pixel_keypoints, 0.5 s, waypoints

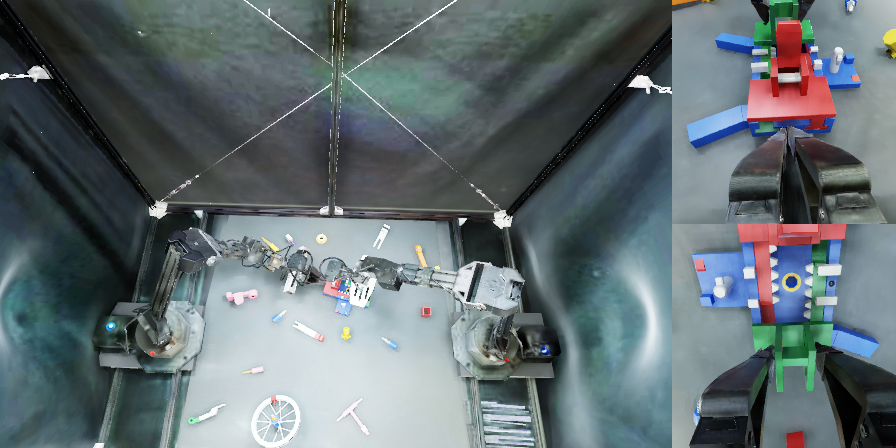R 84 208 1250, -3 42 91, 30 -86 41, 27. L -43 183 1299, 88 41 25, -29 87 -41, 0. Camera 1269, 3 -43 -90

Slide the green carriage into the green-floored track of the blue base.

R531582498524615495529585502 L450562501483588501485579501
